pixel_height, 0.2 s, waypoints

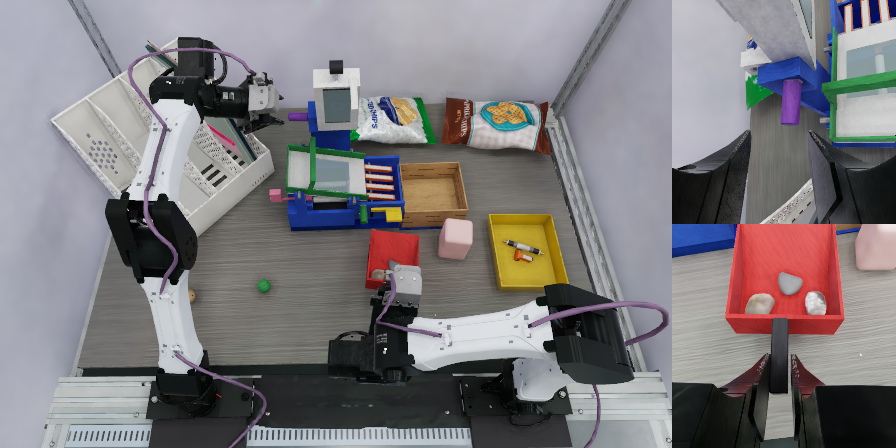R 84 830 297, 9 44 89, 99 5 -12, 14. L -131 693 653, 86 42 28, 4 50 -86, 44. Camera 964, -2 87 49, 100 2 0

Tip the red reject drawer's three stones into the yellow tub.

R396300138499502494486 L279111271500500500502
